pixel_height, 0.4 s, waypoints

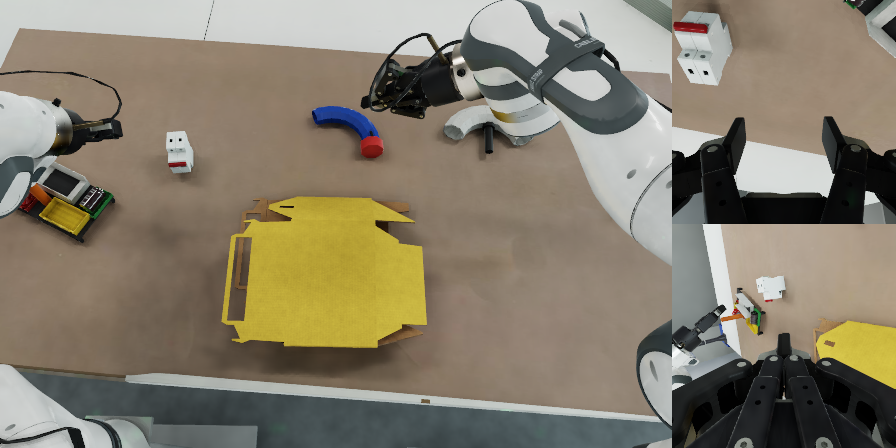R 66 705 567, -81 58 14, 57 82 -10, 0. L -425 795 554, 3 85 52, -99 11 -13, 61. Camera 965, 1 90 43, 100 -2 0

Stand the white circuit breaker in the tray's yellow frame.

R368102259 L112149131502502510501
